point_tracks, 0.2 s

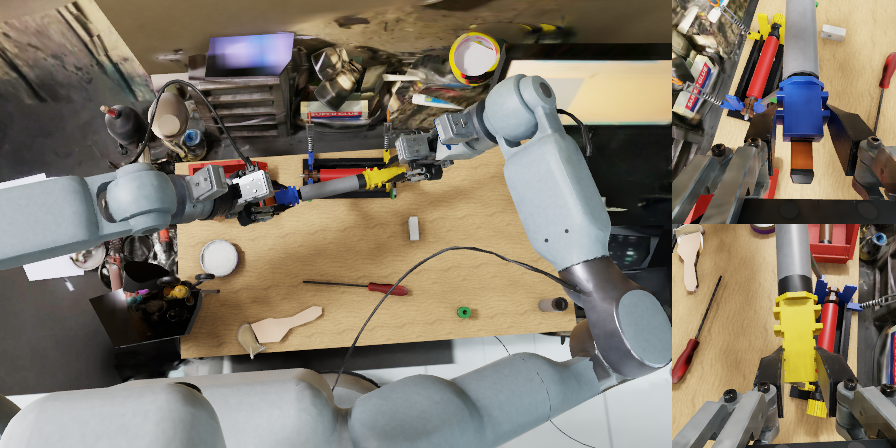R 95 -91 1139, -59 27 76, -24 -96 15, 23. L -90 -48 1114, 64 -4 77, 28 94 -18, 35. Camera 1460, 0 -16 -99
0: (434.6, 151.2, 1.048)
1: (391.0, 185.7, 1.136)
2: (385.0, 163.6, 1.142)
10: (234.7, 198.4, 1.021)
11: (289.8, 211.9, 1.109)
12: (281.7, 183.3, 1.119)

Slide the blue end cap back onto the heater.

0: (434.9, 151.1, 1.048)
1: (389.5, 179.8, 1.138)
2: (386.7, 169.5, 1.141)
10: (235.1, 198.2, 1.020)
11: (291.7, 215.2, 1.106)
12: (281.6, 179.3, 1.118)
